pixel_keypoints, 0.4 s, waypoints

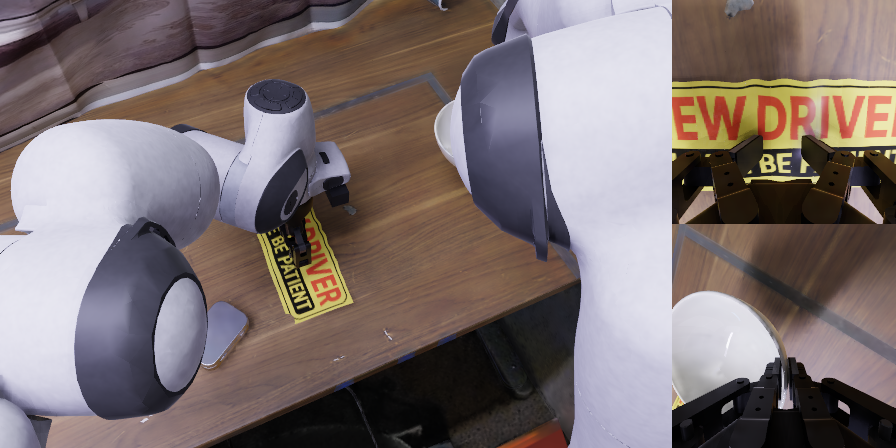R 273 -106 974, -27 34 90, 77 64 -1, 6. L -71 28 1037, -1 54 84, 35 79 -51, 39. Camera 897, 0 -55 -84

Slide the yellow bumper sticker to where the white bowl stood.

R744294542693353536703365536 L452468505461547510453519500
